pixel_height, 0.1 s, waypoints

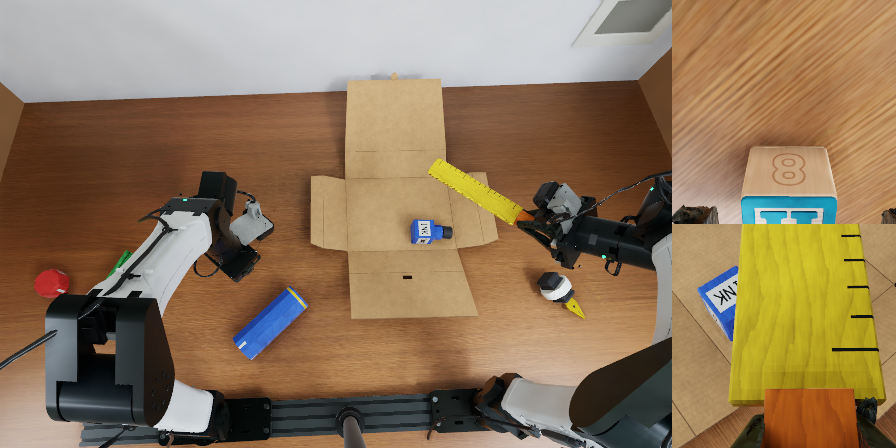R 323 605 246, -61 62 49, 62 -1 78, 20. L -205 756 216, 3 100 0, 77 -2 -64, 53. Camera 797, -1 93 37, 100 1 0

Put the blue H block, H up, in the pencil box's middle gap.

R526221192501500500495 L239265031500500502501
